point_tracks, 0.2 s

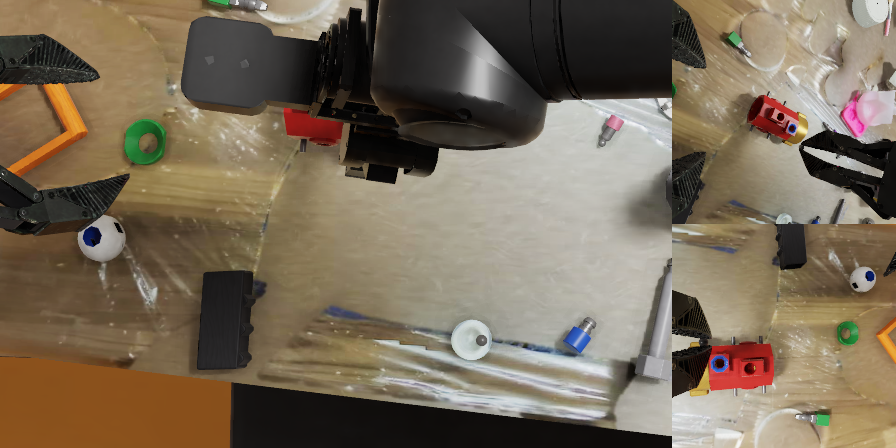R 21 -65 830, -10 5 99, 13 -99 6, 8. L -159 -70 824, 73 -13 67, 31 93 -17, 77. Camera 901, -25 -8 -96
0: (388.9, 110.7, 0.711)
1: (362.0, 153.9, 0.829)
2: (367.0, 116.8, 0.831)
10: (-40.2, 140.5, 0.744)
11: (136.3, 189.8, 0.816)
12: (98.9, 67.3, 0.832)

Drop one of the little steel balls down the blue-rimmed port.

0: (385.6, 94.1, 0.718)
1: (357.4, 134.2, 0.837)
2: (360.8, 107.5, 0.838)
10: (-40.1, 140.5, 0.744)
11: (136.5, 190.3, 0.816)
12: (98.8, 66.8, 0.832)
